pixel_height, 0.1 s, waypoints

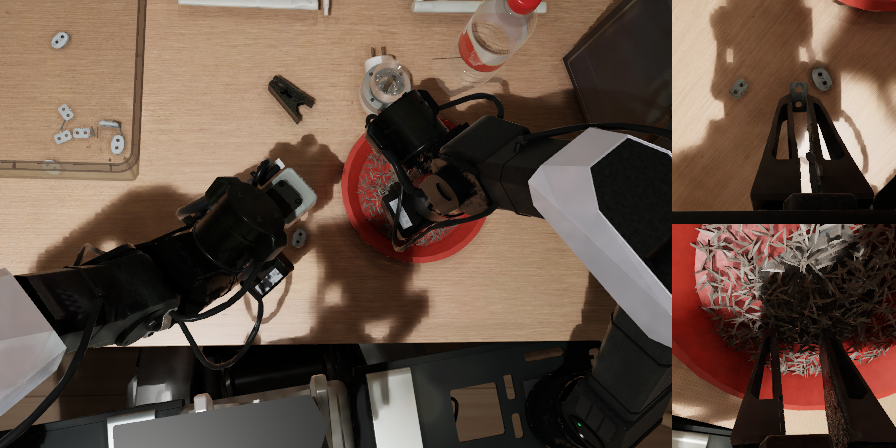R 162 826 114, -2 100 -1, 88 2 47, 24. L -7 767 85, 40 85 36, 67 0 -74, 8. Camera 850, 8 99 11, 100 -8 0

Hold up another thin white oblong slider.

R417209017499500500501 L271226083500500501495
